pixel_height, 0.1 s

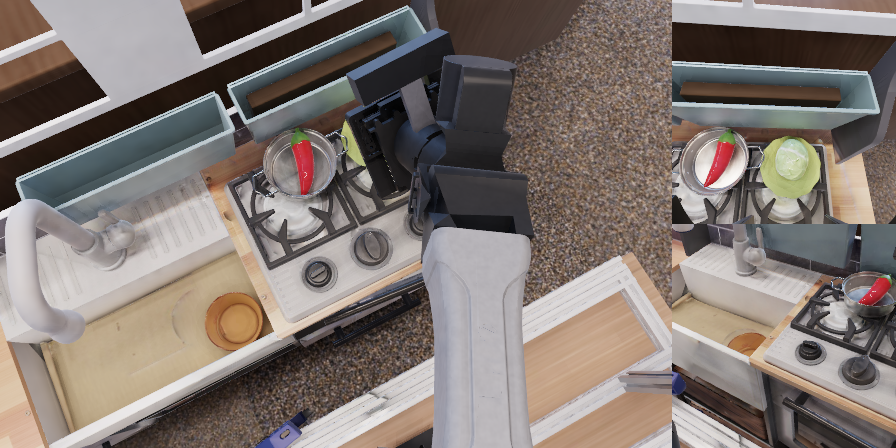R 80 601 247, -27 71 65, 88 -8 46, 59. Camera 746, 1 97 25, 100 -1 0

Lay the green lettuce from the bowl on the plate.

done
